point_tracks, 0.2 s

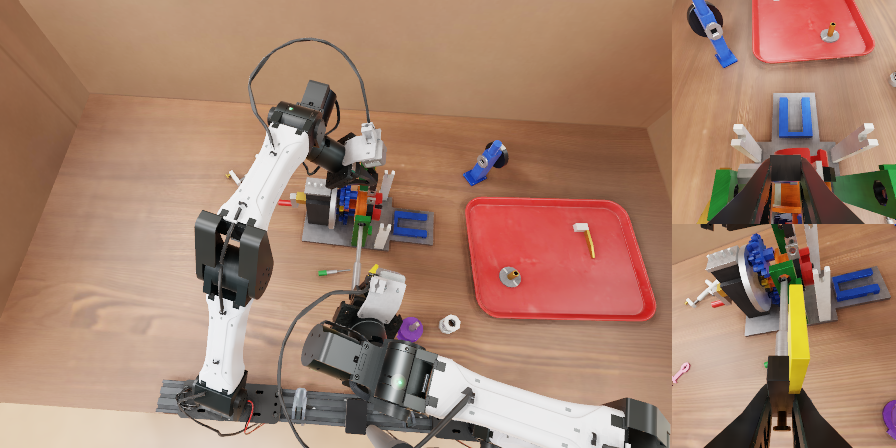R 43 123 677, -5 -47 88, 94 27 20, 14. L 72 -95 788, 76 33 56, -11 91 -40, 18. Camera 868, 2 -40 -92
0: (368.6, 343.9, 0.571)
1: (351.3, 291.0, 0.674)
2: (369.0, 295.5, 0.680)
10: (325.9, 152.7, 0.721)
11: (370.4, 186.2, 0.780)
12: (371.7, 170.3, 0.796)

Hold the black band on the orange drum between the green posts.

0: (368.6, 344.0, 0.571)
1: (354.9, 292.0, 0.675)
2: (365.4, 294.7, 0.679)
10: (325.8, 151.7, 0.721)
11: (370.8, 182.0, 0.782)
12: (371.6, 172.5, 0.791)
